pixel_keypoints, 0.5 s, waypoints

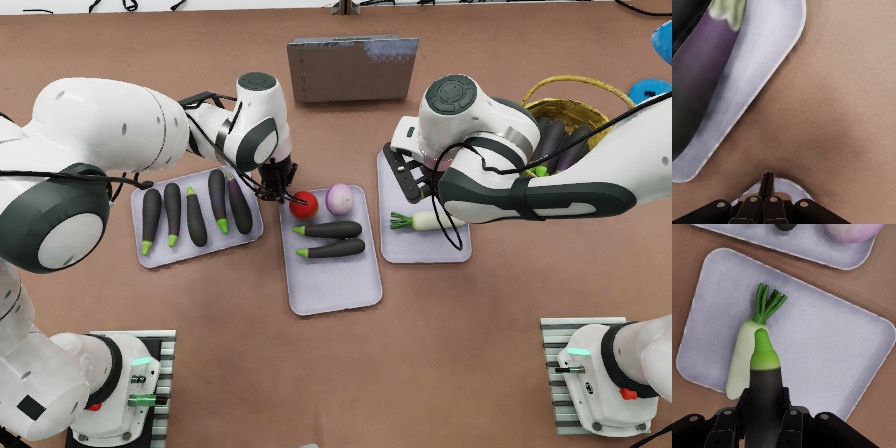R 211 -82 948, 13 28 95, -40 -86 31, 28. L -136 -62 1076, 0 54 84, 58 -68 44, 0. Camera 1025, 0 -32 -95

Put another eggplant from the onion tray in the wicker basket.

R689325518682364522675355512 L440416506448458507441469504
